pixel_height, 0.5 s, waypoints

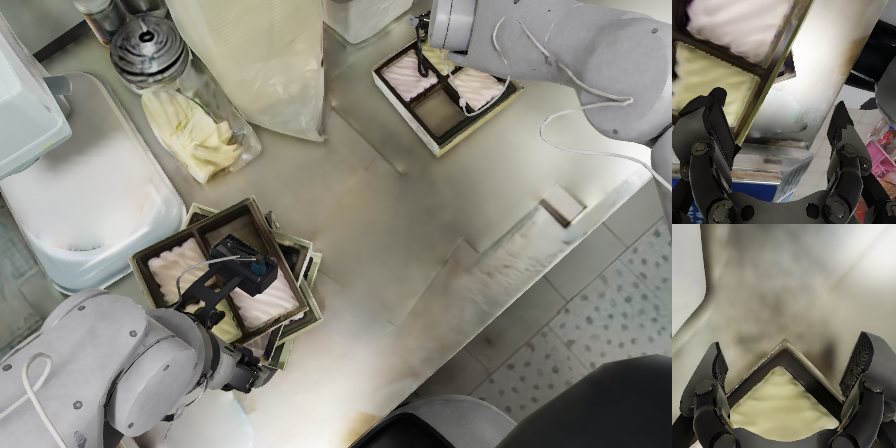R 196 859 614, 8 82 57, 99 -1 -12, 100. L -114 696 52, 22 97 9, 84 -14 -53, 79. Camera 881, 0 96 29, 100 0 0

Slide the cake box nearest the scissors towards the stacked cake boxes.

R432068020498481501501 L238354185499500500500
